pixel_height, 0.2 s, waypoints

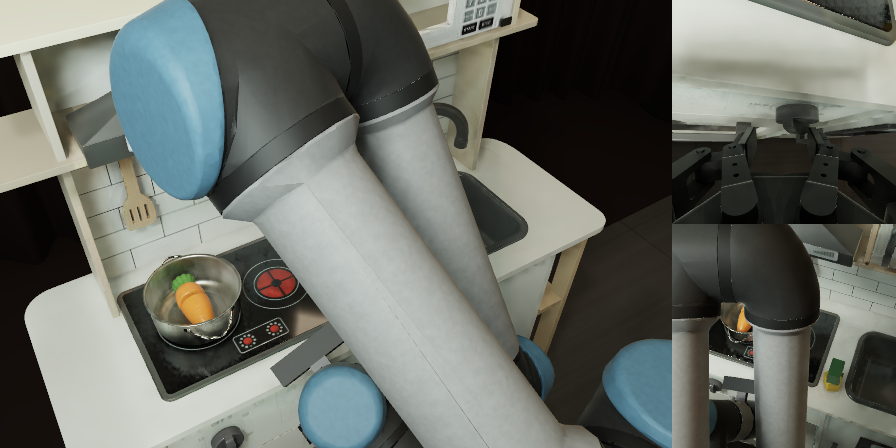R 22 737 475, 6 82 57, 80 -38 47, 46. Camera 671, 0 68 74, 100 0 0

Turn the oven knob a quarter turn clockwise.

R349365026484503505539
